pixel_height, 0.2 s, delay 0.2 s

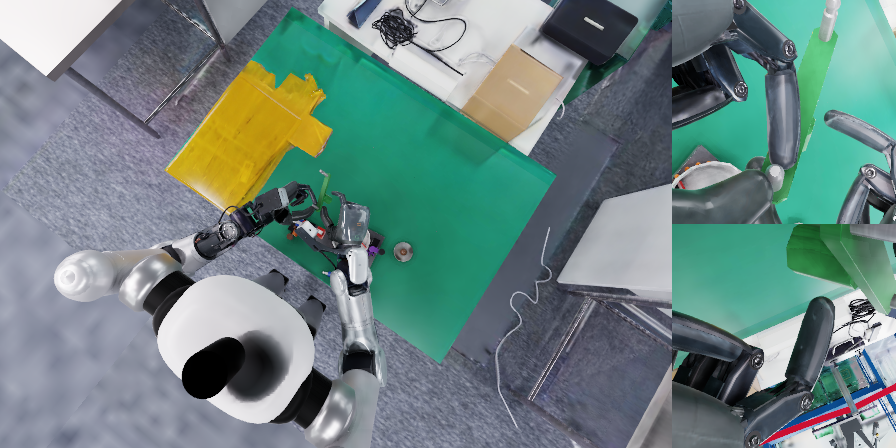R -11 841 173, -39 56 73, 50 -54 68, 40, tips 81 127 65, 56 136 145, 33 96 74, 11 104 76, -12 113 68. L -51 813 154, 94 13 -31, -33 17 -93, 5, tips 41 -128 74, 6 -121 140, -10 -96 73, -31 -98 75, -50 -97 68. Camera 1117, 1 99 13, 100 -1 0

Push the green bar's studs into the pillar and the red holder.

R329200277500501500493t498501498i500499500 L315206305500500500495t500500501i500500500m500500500
